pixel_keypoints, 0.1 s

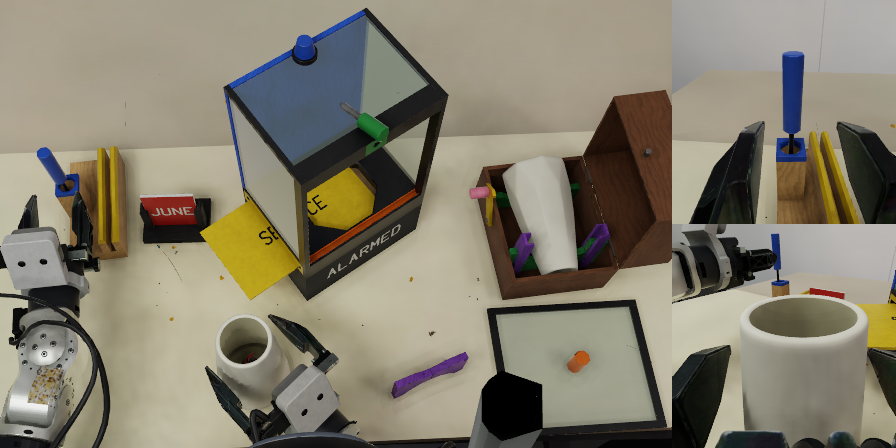R -91 126 800, -69 -65 32, 72 -60 33, 79. L -299 -23 838, -14 -89 42, 99 -12 8, 39. Camera 875, 1 -44 -90

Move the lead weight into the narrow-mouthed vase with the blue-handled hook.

R493817506378735511455640510 L216624497248461498187471497
